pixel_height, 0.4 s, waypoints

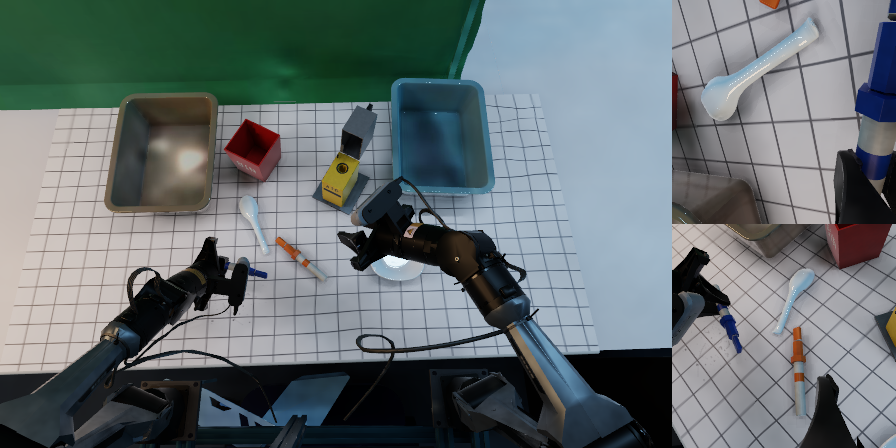R 38 648 216, -64 67 37, 65 21 73, 41. L -230 811 190, 14 87 47, -20 49 -85, 15. Camera 878, 1 94 33, 100 -1 0

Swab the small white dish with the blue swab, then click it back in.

R339243224506489510501 L237260087516493475485
